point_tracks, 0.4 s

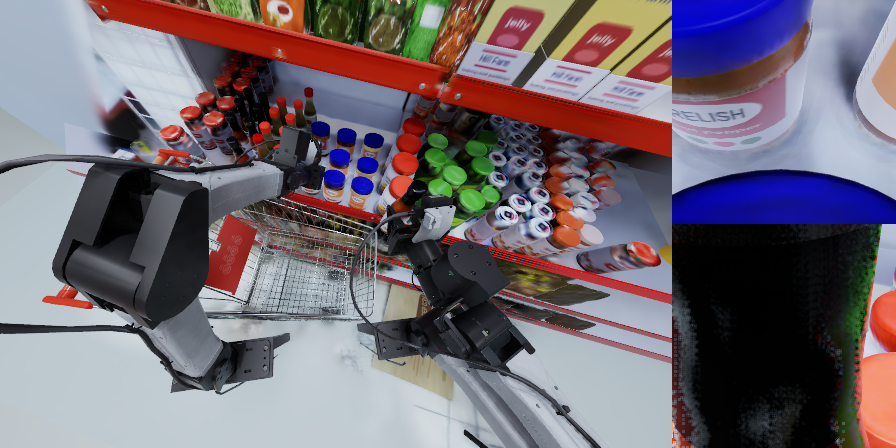R 139 -31 420, -19 -79 58, 98 -14 13, 47. L -82 -162 616, 15 -28 95, 96 28 -7, 66. Camera 555, 6 -45 -89
0: (426.4, 259.6, 0.350)
1: (386.0, 211.8, 0.415)
2: (414.9, 207.7, 0.424)
10: (297.2, 174.5, 0.502)
11: (323.1, 176.6, 0.613)
12: (297.5, 169.5, 0.619)

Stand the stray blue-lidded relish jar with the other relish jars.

0: (426.3, 259.6, 0.350)
1: (395.7, 210.4, 0.418)
2: (405.4, 209.0, 0.421)
10: (296.8, 175.1, 0.502)
11: (324.2, 177.2, 0.613)
12: (295.3, 169.4, 0.619)
